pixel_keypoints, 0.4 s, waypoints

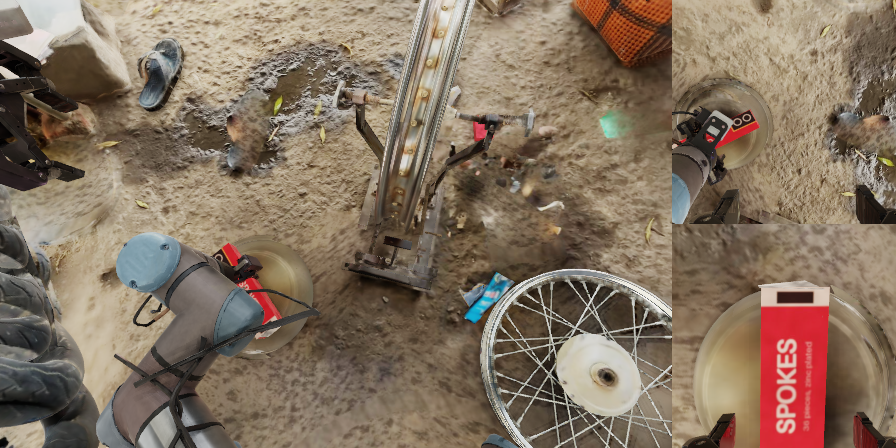R -215 140 700, 8 30 95, -80 59 -12, 87. L -321 -102 394, 17 17 97, -23 -95 20, 87. Camera 845, -8 -29 -95

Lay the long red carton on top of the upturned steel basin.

R375583475422570480378618478 L124292497239319499244440497
